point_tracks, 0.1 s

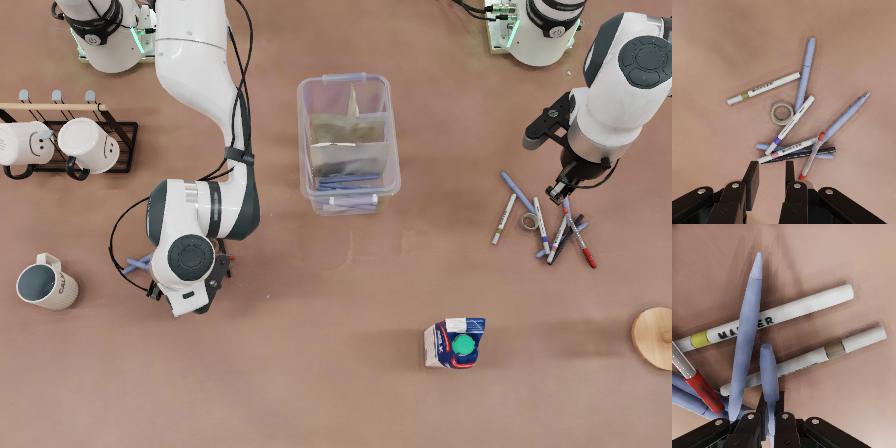R -372 103 1081, -43 16 89, -34 89 -32, 9. L 421 -57 942, 10 41 91, 74 -64 20, 25. Camera 1059, -2 -35 -94
0: (169.2, 267.7, 0.974)
1: (164.6, 266.1, 1.085)
2: (158.6, 278.5, 1.076)
10: (584.2, 159.5, 0.833)
11: (570.1, 185.7, 0.947)
12: (554.2, 200.9, 0.938)

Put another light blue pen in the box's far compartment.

0: (165.0, 263.1, 0.954)
1: (162.2, 264.8, 1.066)
2: (157.9, 273.6, 1.060)
10: (608.0, 164.0, 0.838)
11: (586.9, 188.3, 0.953)
12: (568.8, 200.9, 0.945)
